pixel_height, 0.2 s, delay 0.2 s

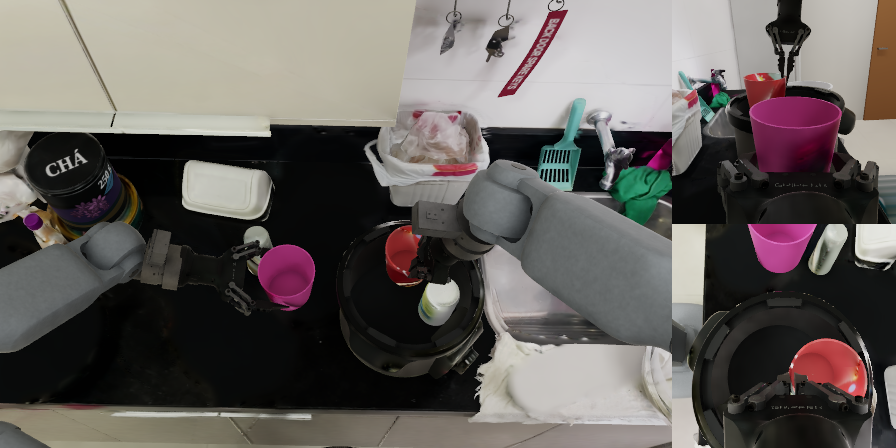R 141 855 384, -26 96 12, 5 -11 99, 6. L -69 895 384, 96 28 -4, -5 4 -100, 85. Camera 1308, 1 87 49, 100 -2 0

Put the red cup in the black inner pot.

R408277419496500501494 L289283412500500500479
